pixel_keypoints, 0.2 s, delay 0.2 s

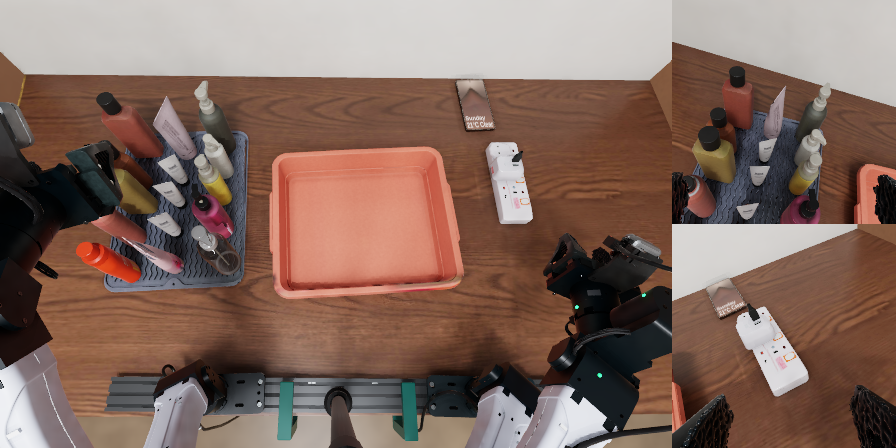R 397 38 591, 28 -68 67, 92 40 2, 58. L -318 -72 439, -13 -64 76, 97 -25 -5, 87. Camera 802, 2 -36 -93

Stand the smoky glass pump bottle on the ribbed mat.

R759629500721520500767551500 L187507503284392499199425504
